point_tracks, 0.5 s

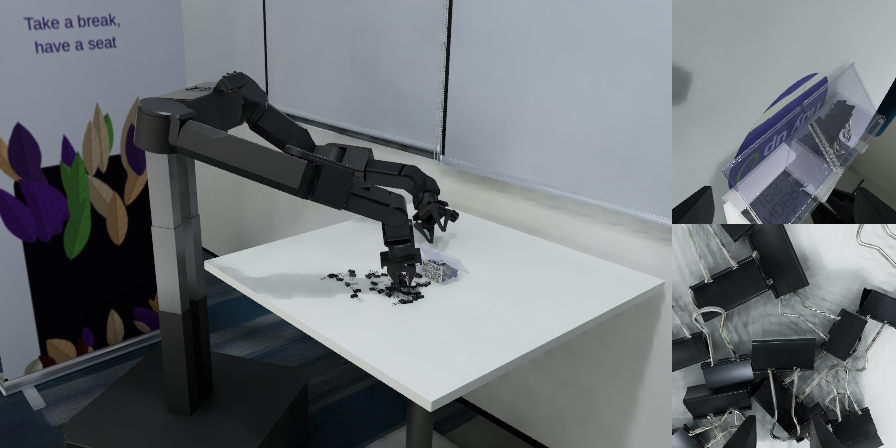R 174 159 1829, 14 87 46, 99 -11 -8, 22. L 293 30 2087, 13 81 -57, 50 -56 -67, 60. Camera 802, 0 -94 -34
0: (399.3, 245.6, 1.773)
1: (395.7, 286.8, 1.831)
2: (412.1, 285.1, 1.827)
10: (427.8, 201.7, 2.156)
11: (444.5, 226.6, 2.061)
12: (428.3, 241.5, 2.114)

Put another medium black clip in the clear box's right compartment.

0: (399.5, 246.0, 1.774)
1: (400.2, 286.9, 1.830)
2: (408.9, 285.9, 1.828)
10: (427.8, 201.7, 2.156)
11: (444.5, 226.5, 2.061)
12: (428.3, 241.5, 2.114)
